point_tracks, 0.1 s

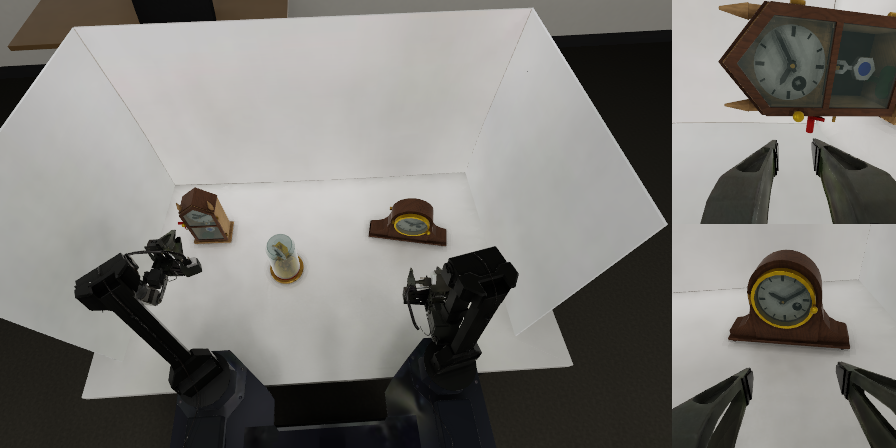R 250 135 1021, -2 -63 78, 100 -4 0, 66. L -488 38 1096, 3 -76 65, 11 65 75, 25. Camera 1092, -2 -53 -85
0: (434.8, 306.0, 0.928)
1: (409.4, 272.3, 1.021)
2: (440.0, 271.2, 1.021)
10: (161.0, 270.1, 1.018)
11: (178.1, 241.3, 1.113)
12: (171.4, 231.9, 1.079)

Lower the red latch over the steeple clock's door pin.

0: (434.7, 305.9, 0.928)
1: (409.4, 272.3, 1.021)
2: (440.0, 271.2, 1.021)
10: (164.5, 271.1, 1.075)
11: (179.4, 240.3, 1.160)
12: (173.7, 232.7, 1.121)
